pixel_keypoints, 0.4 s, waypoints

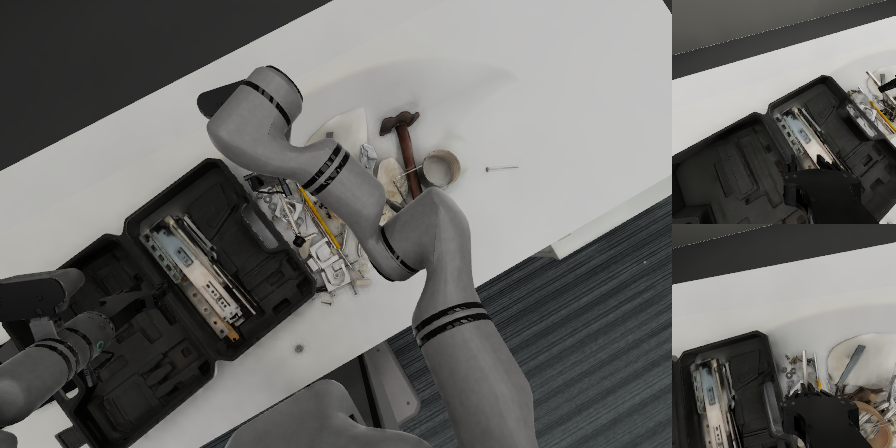R -120 -82 614, -15 7 99, 90 -41 17, 8. L -336 117 558, -4 -21 98, 99 -12 2, 44. Camera 706, 1 -8 -100

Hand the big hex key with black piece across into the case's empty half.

R419440493424458497434454493 L268650501331594500298599501
